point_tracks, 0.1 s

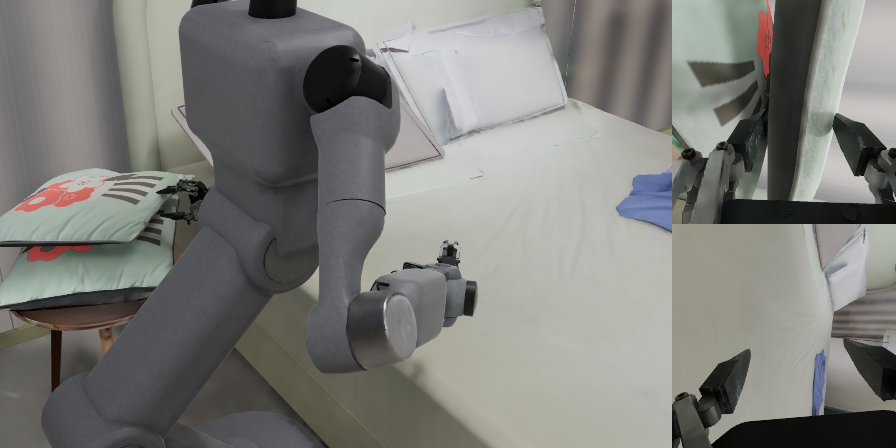R 222 101 1634, 19 -4 98, 9 -99 -6, 87. L -424 -48 2030, -97 7 21, -16 -89 -43, 59. Camera 999, 0 -89 -46
0: (445.7, 282.2, 1.516)
1: (446.9, 302.5, 1.637)
2: (452.4, 248.3, 1.630)
10: (208.1, 200.2, 2.004)
11: (157.4, 189.3, 2.013)
12: (165.5, 218.6, 2.047)

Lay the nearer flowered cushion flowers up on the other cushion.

0: (445.6, 282.3, 1.516)
1: (446.7, 302.8, 1.637)
2: (452.3, 248.1, 1.630)
10: (211.2, 199.5, 2.003)
11: (158.9, 183.6, 2.005)
12: (170.2, 223.5, 2.051)
